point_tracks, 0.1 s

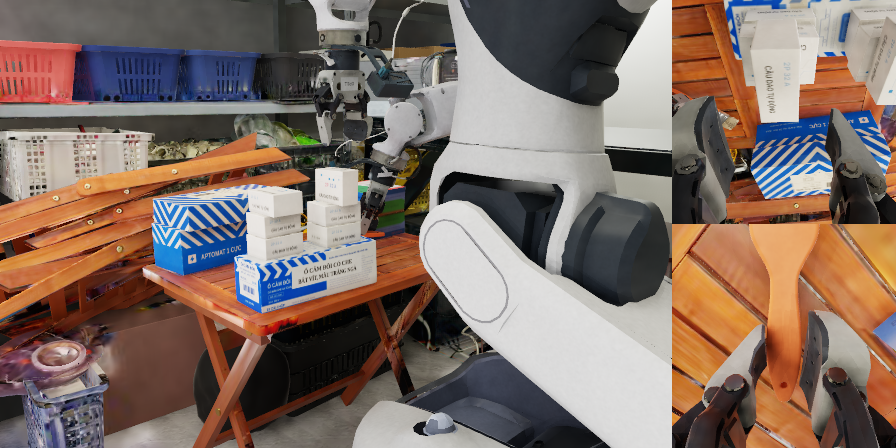R 56 13 1237, -34 91 23, 5 -23 97, 21. L 10 -140 956, 0 97 23, -77 14 -62, 59. Camera 334, 0 -97 -22
0: (382.1, 178.1, 1.209)
1: (361.9, 232.2, 1.217)
2: (362.0, 227.7, 1.257)
10: (342.1, 65.2, 0.929)
11: (322.9, 141.3, 0.931)
12: (359.6, 138.8, 0.980)

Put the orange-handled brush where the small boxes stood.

0: (373.0, 180.1, 1.207)
1: (352.4, 232.7, 1.228)
2: (354.5, 230.1, 1.252)
10: (342.1, 65.1, 0.929)
11: (322.7, 141.2, 0.931)
12: (359.8, 138.7, 0.981)
